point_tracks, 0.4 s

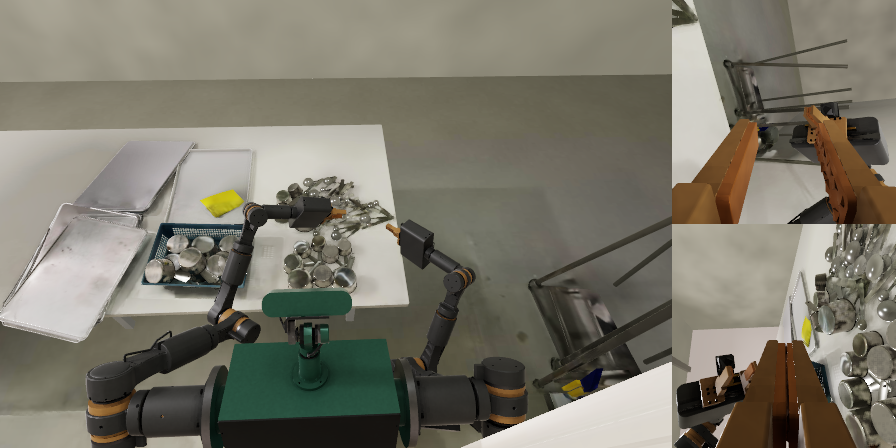R 171 12 1257, -69 -48 54, 12 66 74, 0. L 13 -31 1245, 91 2 41, 39 -37 -84, 24. Camera 1265, 2 -57 -82
0: (420.4, 247.3, 1.192)
1: (389.9, 225.6, 1.250)
2: (390.0, 229.8, 1.265)
10: (304.1, 213.0, 1.195)
11: (343.1, 211.5, 1.227)
12: (337.5, 216.9, 1.264)

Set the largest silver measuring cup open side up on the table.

10: (323.6, 225.9, 1.222)
11: (357.5, 231.9, 1.277)
12: (348.7, 235.6, 1.308)
